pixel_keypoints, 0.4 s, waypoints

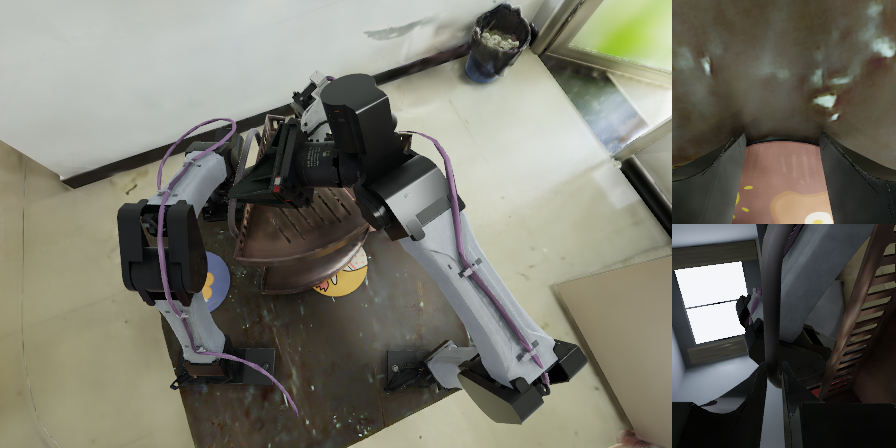R -128 -45 461, -93 -4 35, 33 31 89, 11. L -254 -38 878, -32 37 87, -23 -92 31, 55. Camera 838, 0 -32 -95

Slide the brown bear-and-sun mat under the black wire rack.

R499447494413434510421444489 L414442499410453504415497500
